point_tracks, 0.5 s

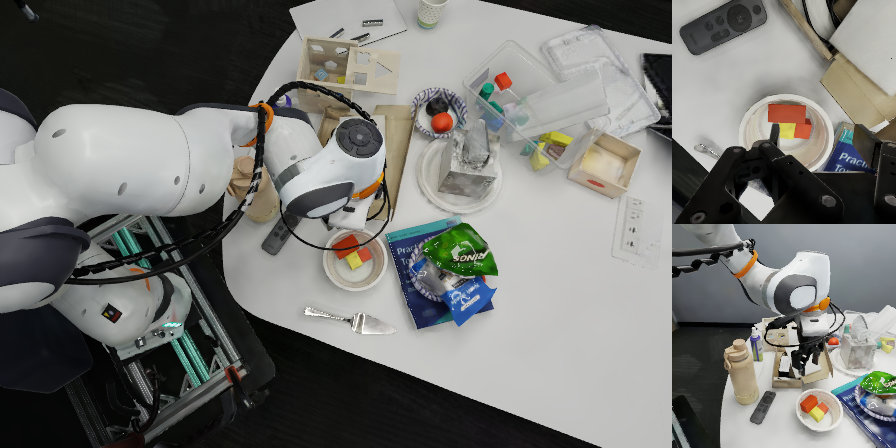R 31 -18 947, -1 31 95, 83 -53 18, 70. Camera 1076, 0 -28 -96
0: (352.5, 195.3, 0.833)
1: (333.1, 226.7, 0.939)
2: (367.0, 204.8, 0.955)

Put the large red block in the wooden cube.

0: (361.8, 228.3, 0.824)
1: (341.2, 254.1, 0.933)
2: (375.8, 232.2, 0.947)
